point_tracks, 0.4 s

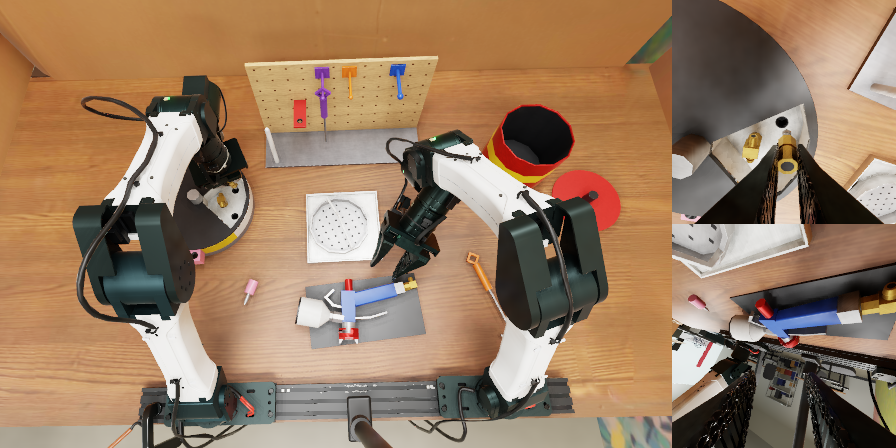R 93 78 708, -47 77 43, 88 44 17, 43. L -220 -92 803, 4 28 96, 91 -40 8, 16. Camera 801, -1 -34 -94
0: (423.9, 215.5, 0.656)
1: (371.7, 258.9, 0.702)
2: (401.3, 273.6, 0.713)
10: (210.1, 153.6, 0.688)
11: (238.2, 176.6, 0.804)
12: (222.3, 183.3, 0.801)

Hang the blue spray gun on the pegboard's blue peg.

0: (415.5, 225.4, 0.657)
1: (373.4, 276.0, 0.705)
2: (403.3, 278.2, 0.730)
10: (210.1, 155.9, 0.698)
11: (233.8, 180.9, 0.813)
12: (224.9, 184.6, 0.811)
